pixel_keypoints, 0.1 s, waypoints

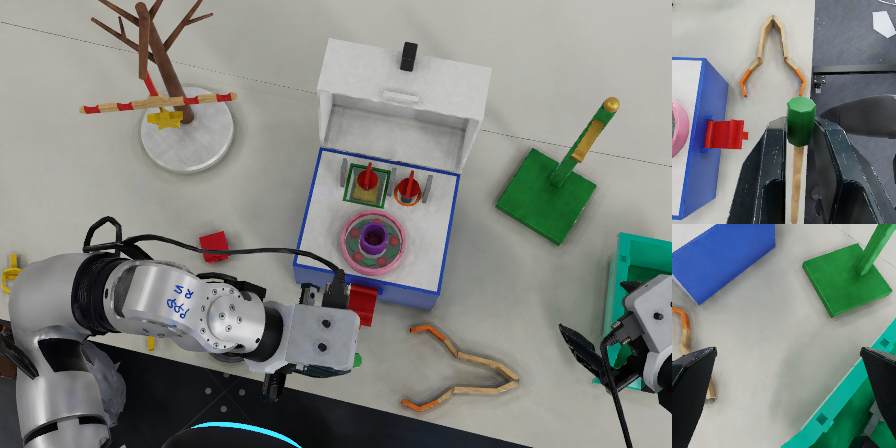R 276 91 818, -43 -42 80, 84 -51 19, 81. L 6 131 761, 67 32 67, -16 94 -29, 14. Camera 946, 0 -31 -95

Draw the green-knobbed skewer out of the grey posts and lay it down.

R850729501722669500799591501 L436657504510722517514692512
